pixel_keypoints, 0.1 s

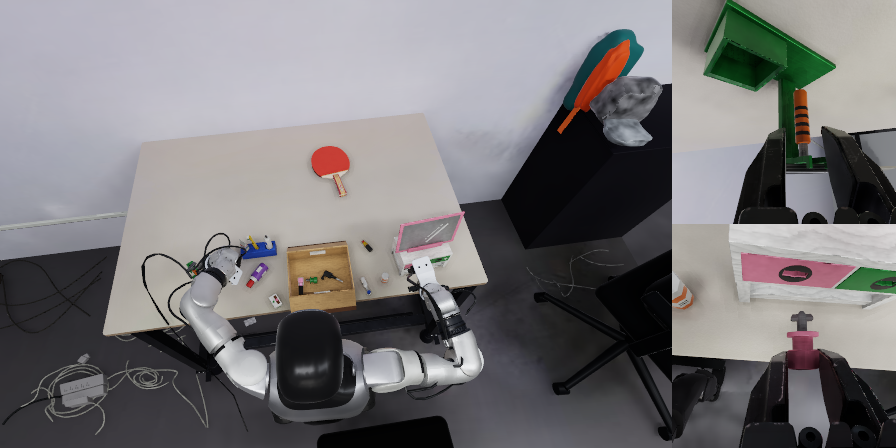R 259 172 1047, 6 -8 99, 95 -31 -8, 20. L -402 141 1073, -62 27 74, -26 81 -52, 23. Camera 1051, -1 -54 -84

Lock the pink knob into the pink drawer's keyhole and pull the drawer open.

R599596503583584502589582505 L383558500364581498372558502
